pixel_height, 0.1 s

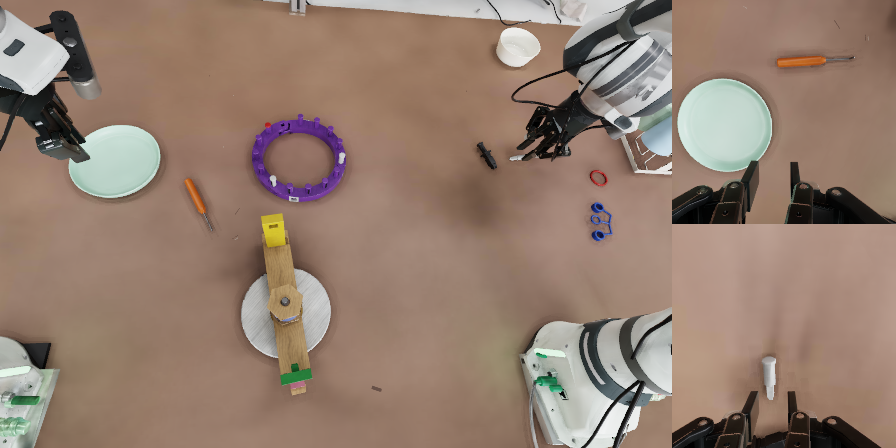R 538 665 495, -18 98 -3, 18 0 -98, 29. L -359 497 324, 0 100 0, 46 0 -89, 31. Camera 706, 10 92 39, 99 -10 0

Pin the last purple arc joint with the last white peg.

R522154025501500497499 L077147209500500500499
